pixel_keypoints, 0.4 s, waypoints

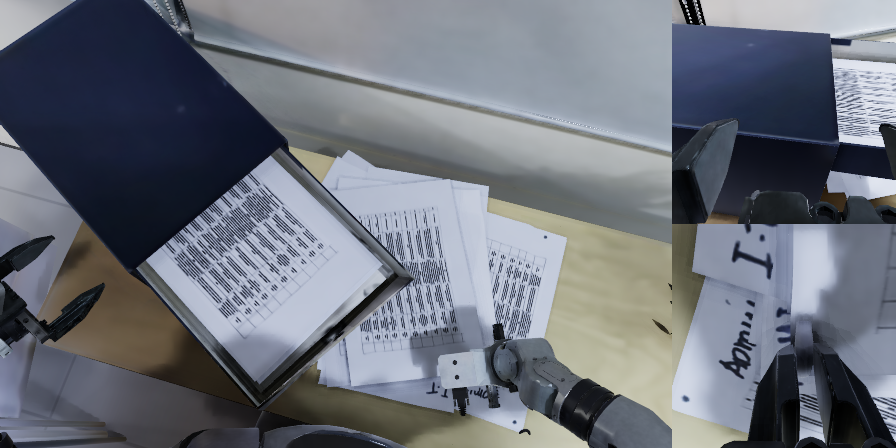R 220 223 900, -13 28 95, -11 -96 27, 9. L -302 48 660, 64 -60 47, 75 63 -22, 81. Camera 957, 0 -31 -95

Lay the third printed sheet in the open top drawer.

R679711457645715468643695463 L142672500266606500208521500
